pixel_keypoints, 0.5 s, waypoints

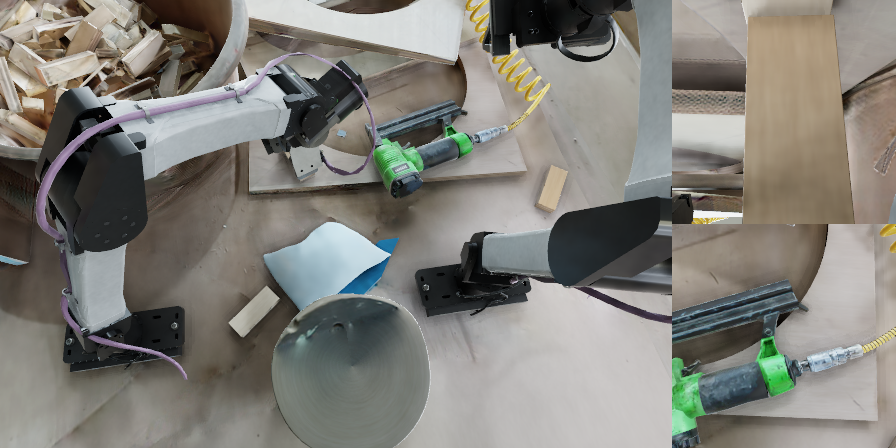R 257 -255 504, -4 -13 99, 99 -12 3, 90. L -97 -194 692, -32 -30 90, -88 44 -16, 68. Camera 697, 0 -35 -94

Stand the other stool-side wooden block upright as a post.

R747162500 L461356421424379439467335436
